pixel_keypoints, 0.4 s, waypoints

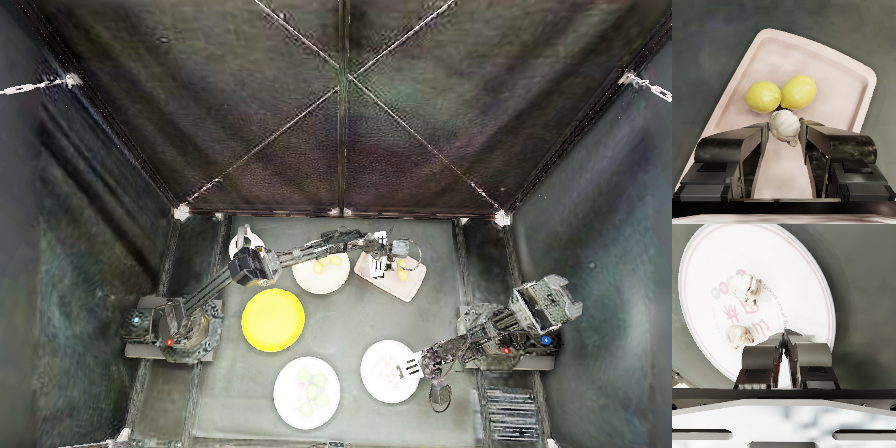R 211 445 1158, -37 54 75, 86 -11 50, 0. L 185 138 1270, 56 44 70, -12 88 -45, 23. Camera 1252, 0 -45 -89

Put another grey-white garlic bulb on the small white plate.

R591702504568718505573715505 L538540497555565502555556493
